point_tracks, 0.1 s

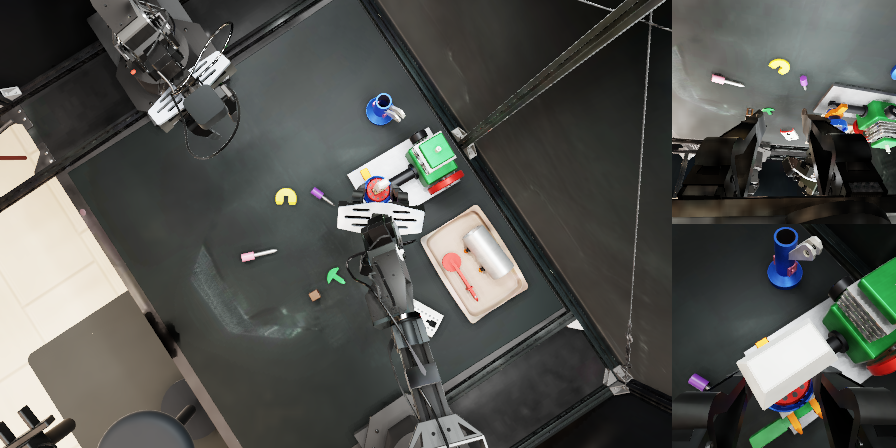R 80 -67 946, 4 -52 85, 100 6 -1, 45. L -193 -171 865, 39 46 80, 72 -69 4, 32. Camera 1059, 0 -4 -100
0: (380.4, 221.1, 0.843)
1: (361.1, 187.4, 0.946)
2: (395.6, 189.5, 0.946)
10: (179.3, 77.3, 0.770)
11: (235.1, 115.0, 0.866)
12: (213.0, 135.5, 0.864)

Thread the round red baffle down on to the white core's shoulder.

0: (380.4, 220.6, 0.844)
1: (357.9, 186.8, 0.947)
2: (398.7, 189.4, 0.946)
10: (179.3, 77.2, 0.769)
11: (235.3, 114.7, 0.866)
12: (212.7, 135.8, 0.864)
